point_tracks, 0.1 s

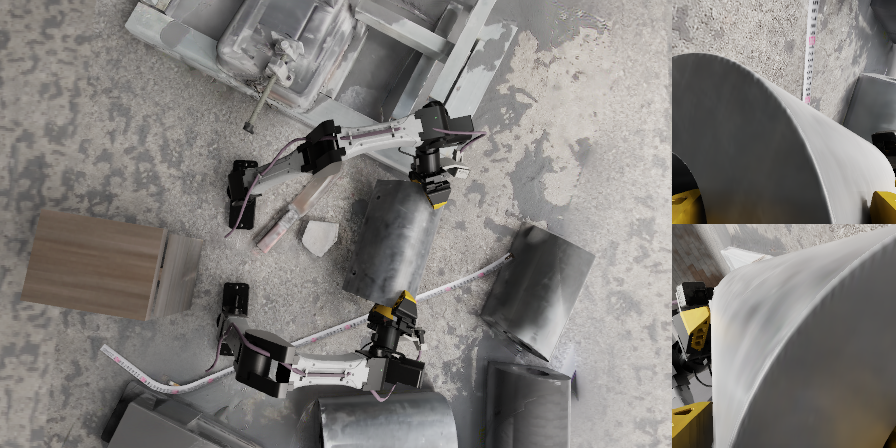R 152 182 1020, 30 -84 46, -50 27 82, 62. L 239 -65 1046, 16 83 53, 24 48 -84, 65. Camera 1188, 0 -10 -100
0: (385.3, 344.3, 0.965)
1: (407.8, 295.4, 0.986)
2: (387.2, 299.3, 1.053)
10: (427.7, 154.9, 0.982)
11: (437.5, 205.9, 1.010)
12: (422.8, 191.4, 1.081)

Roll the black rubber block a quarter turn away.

0: (391.0, 346.8, 0.956)
1: (412.7, 297.9, 0.983)
2: (396.4, 302.7, 1.043)
10: (427.0, 156.3, 0.985)
11: (439.0, 210.3, 0.989)
12: (420.9, 193.4, 1.090)
